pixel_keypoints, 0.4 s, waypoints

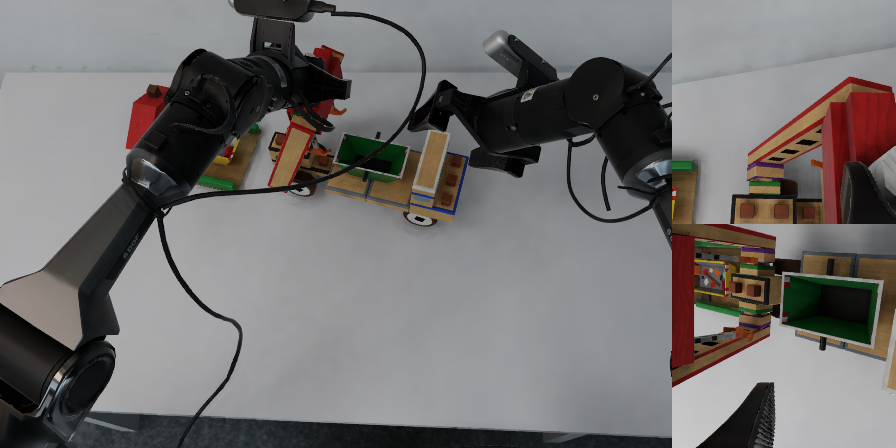R 136 -103 730, -53 6 85, 80 38 47, 94. L -33 -180 723, 31 -30 90, 94 21 -25, 21. Camera 849, -6 -41 -91

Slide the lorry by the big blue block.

R703350504592325506646433493 L432291501481280505465276497
